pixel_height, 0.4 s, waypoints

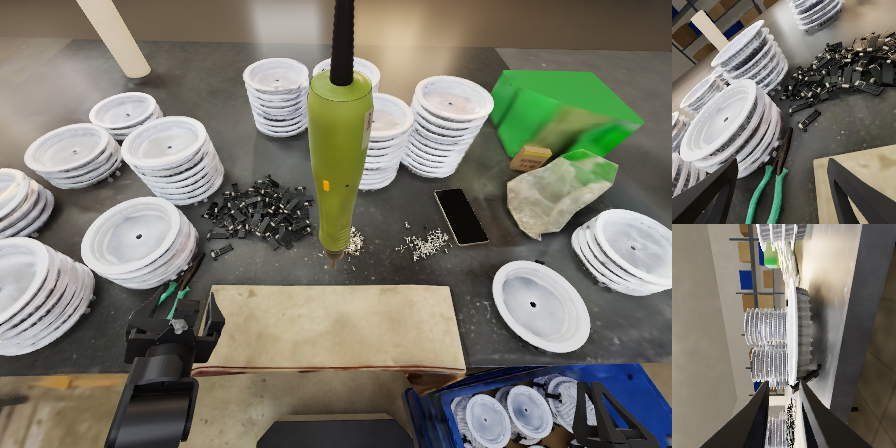R 432 482 -14, 2 1 100, 0 100 -1, 23. L -235 416 115, -23 32 92, 86 51 3, 69. Camera 534, 2 85 53, 100 -2 0

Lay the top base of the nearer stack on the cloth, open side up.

R595395057500499500501 L172296111496498555476
